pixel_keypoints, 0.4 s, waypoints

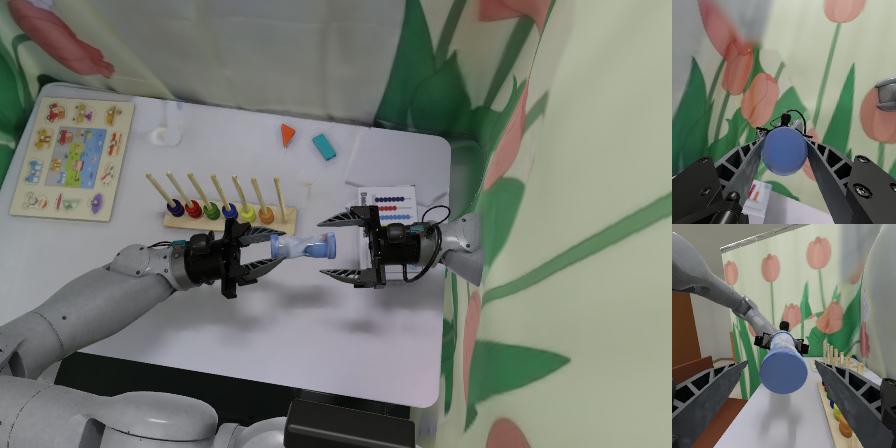R -18 39 868, -99 1 -11, -5 -92 40, 78. L -89 39 858, 96 -22 -20, 8 83 -55, 45. Camera 1092, 0 -32 -95

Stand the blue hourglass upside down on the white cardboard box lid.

R559534499490578499487495499 L380558500446544515445528486
